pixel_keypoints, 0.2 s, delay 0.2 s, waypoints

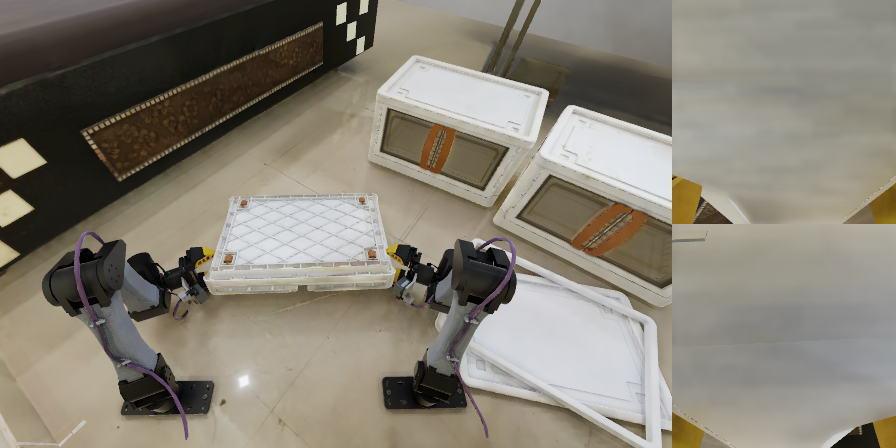R 149 112 866, -92 -30 24, 6 -72 -69, 79. L -345 118 852, 90 -31 30, 2 73 68, 79. Camera 831, 3 -62 -79

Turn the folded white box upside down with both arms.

R589582511547577518553542514 L339584499388577506378542499
